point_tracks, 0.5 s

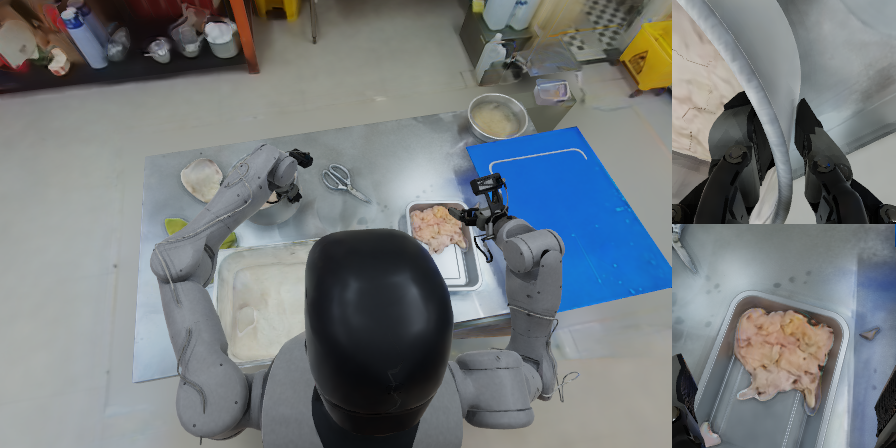R 365 -58 980, -25 -47 84, 95 -28 12, 121. L -138 -79 1123, 7 27 96, 85 50 -20, 9. Camera 1120, -1 -42 -91
0: (497.3, 223.6, 0.879)
1: (446.2, 209.9, 0.972)
2: (492.9, 195.6, 0.989)
10: (283.9, 184.1, 1.008)
11: (295.6, 200.9, 1.120)
12: (288.0, 196.4, 1.126)

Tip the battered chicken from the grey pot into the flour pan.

10: (280.4, 168.3, 0.942)
11: (292.0, 186.2, 1.056)
12: (286.4, 183.0, 1.060)
